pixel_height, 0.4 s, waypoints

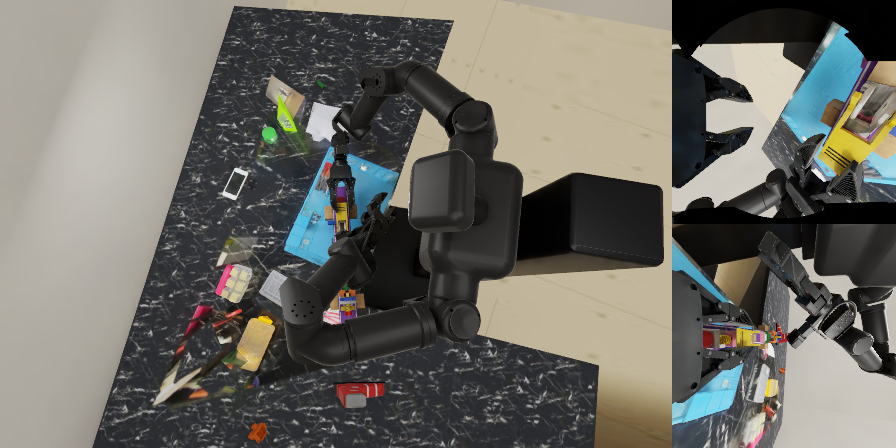R 19 1127 268, 7 11 -99, -100 0 -7, 39. L 176 1082 284, 43 62 65, -54 -41 74, 51. Camera 1259, 0 98 19, 100 0 0

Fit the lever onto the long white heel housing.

R342211127500500500493 L388202178500500500501
